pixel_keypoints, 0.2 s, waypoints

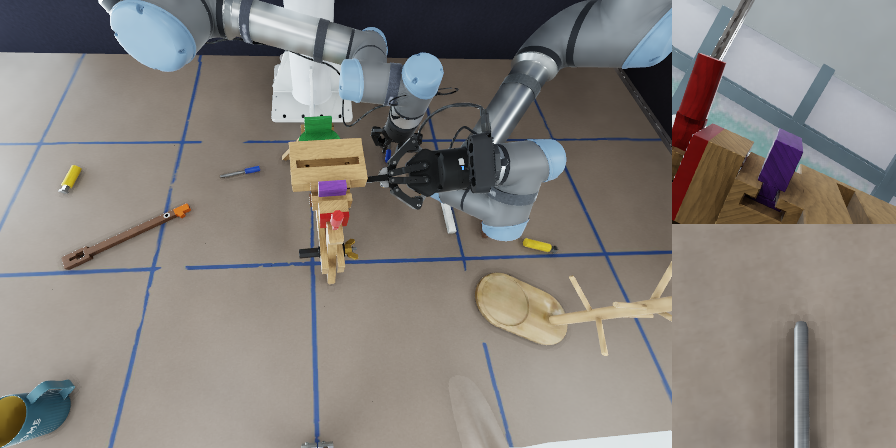R 161 -219 830, -1 20 98, 98 17 -3, 35. L 66 -80 502, -99 12 -1, -11 -99 -10, 0. Camera 703, 5 -41 -91

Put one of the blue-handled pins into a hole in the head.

R564358500543388501564394500 L603422500536427500537440499
